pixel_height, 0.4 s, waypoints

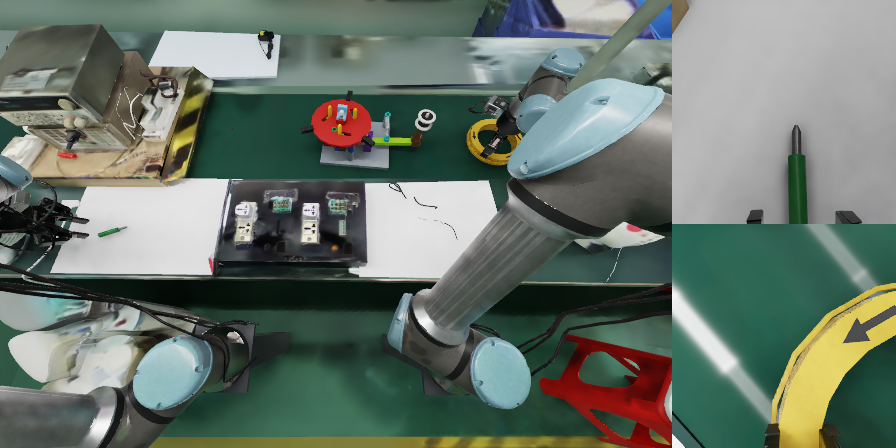R 509 694 547, 0 100 -1, 65 1 76, 24. L -742 689 268, 36 92 13, 34 0 -94, 44. Camera 753, 0 93 38, 100 0 0

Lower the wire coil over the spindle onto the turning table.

R476128096501447500477 L083228063500500500501
